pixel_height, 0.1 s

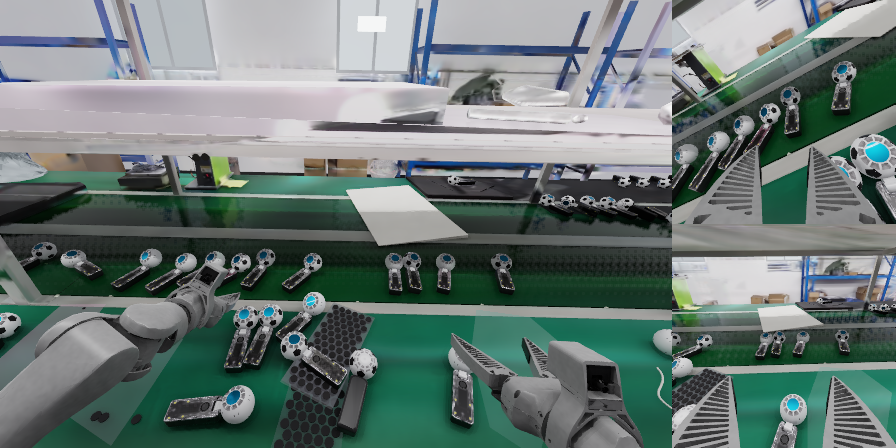R 289 427 326, 2 38 93, 100 2 -3, 119. L -288 507 539, -5 53 85, 88 43 -21, 64. Base. Camera 632, 1 49 87, 100 -2 0

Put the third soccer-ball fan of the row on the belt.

R490343206 L225298122497493489501 B500500500
